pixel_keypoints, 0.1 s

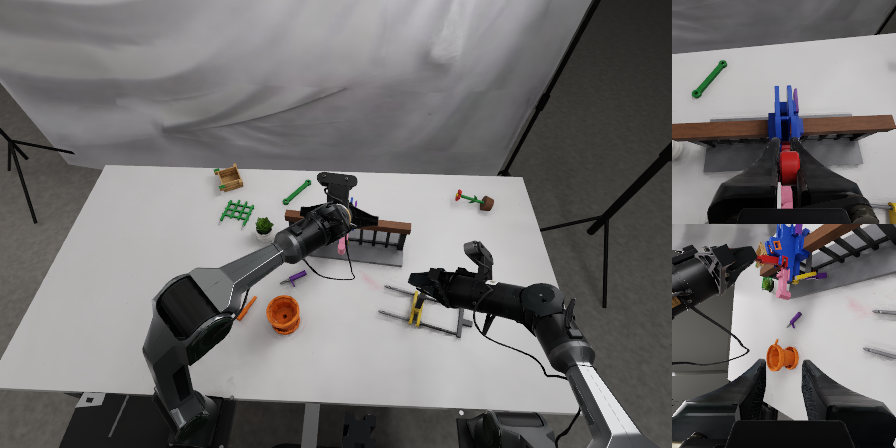R 164 115 736, -72 -8 69, 59 45 67, 30. L 18 -26 859, 14 -11 98, 98 13 -13, 9. Camera 910, 0 -57 -82

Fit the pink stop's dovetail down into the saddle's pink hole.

R642606500576579497589594503 L501509503511505505502503503
